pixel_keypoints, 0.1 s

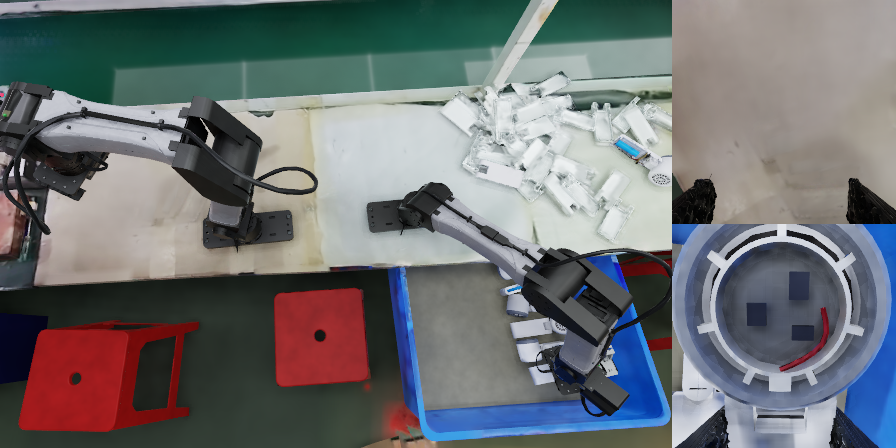R 564 359 958, 43 33 84, 19 88 -44, 41. L -457 -94 715, -30 13 95, 40 -88 25, 64. Camera 859, 0 -28 -96

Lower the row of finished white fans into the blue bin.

R733727510730726495734738512 L230395500267394501240456499
